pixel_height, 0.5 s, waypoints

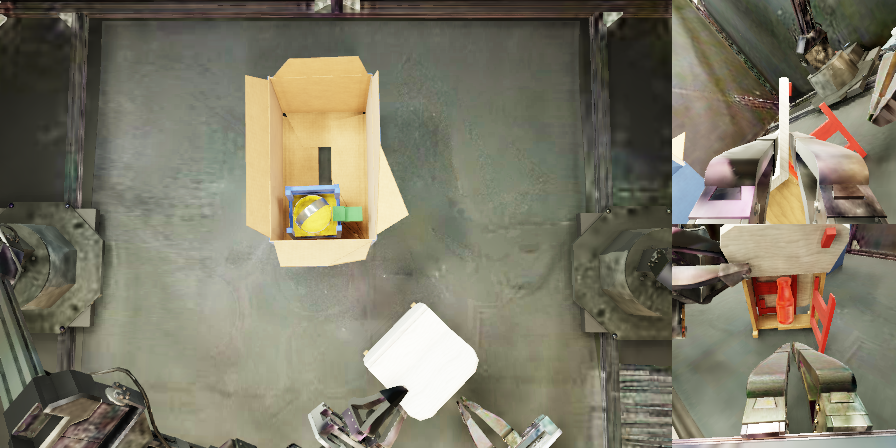R 176 785 -186, -66 21 73, 74 -1 67, 0. L 81 727 -159, 79 -15 60, 53 65 -54, 7. Camera 848, -1 99 10, 100 1 0

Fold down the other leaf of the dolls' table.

R490374070494470495499 L403396121500500500496
